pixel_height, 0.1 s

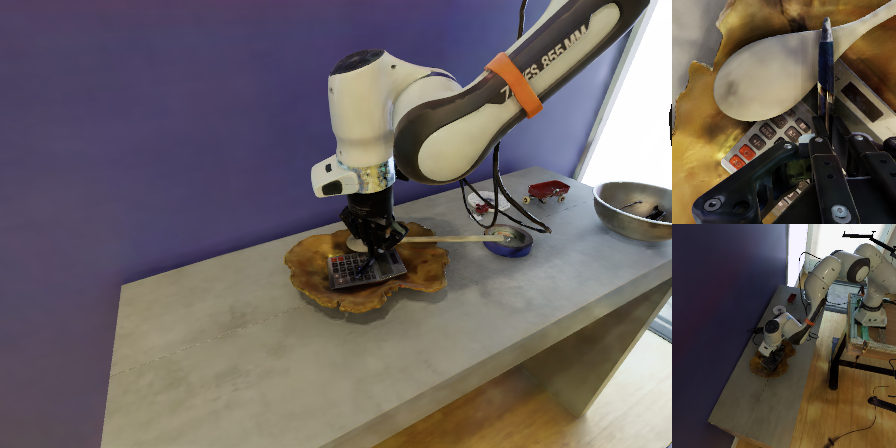R 61 386 492, 11 98 15, 79 0 -62, 11. Camera 442, -2 54 84, 100 4 0

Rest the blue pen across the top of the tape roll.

R377240086500501500489
